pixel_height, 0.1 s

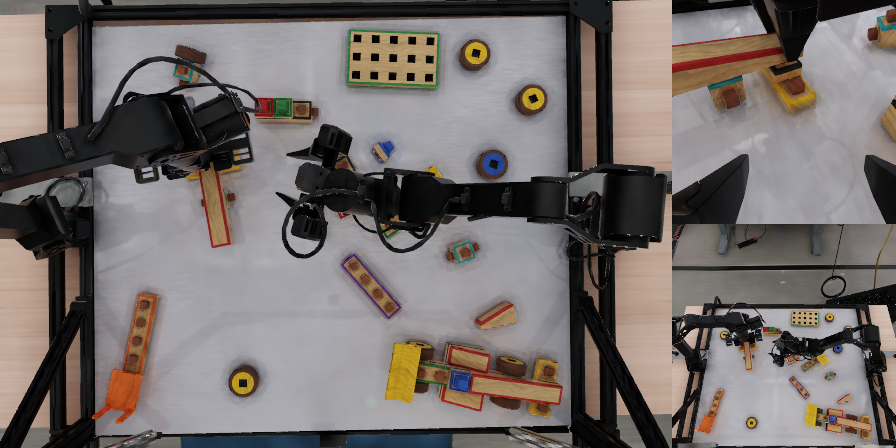R -81 796 83, -81 53 25, 28 -3 96, 61. L -219 806 107, 0 100 -1, -98 -1 -19, 31. Camera 858, 0 100 0, 100 0 0

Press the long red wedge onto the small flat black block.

R288176062500500500501 L206162051500500500469
